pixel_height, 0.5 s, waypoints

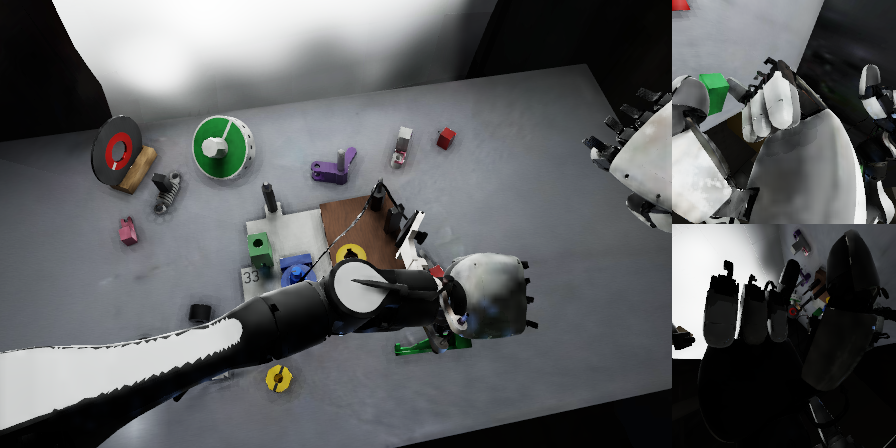R 323 419 253, -22 96 15, 63 26 -73, 34, tips 43 104 69, 46 44 74, 27 74 4, 40 74 -9, 51 73 -27. L 165 575 144, 12 94 -33, 99 -9 9, 18, tips 36 -95 68, 35 -50 69, 12 -75 5, 24 -77 -10, 38 -77 -26. Camera 640, 0 90 43, 100 0 0

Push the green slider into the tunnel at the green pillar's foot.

R618181220499499501506t500500500i500500500 L496298090540512496482
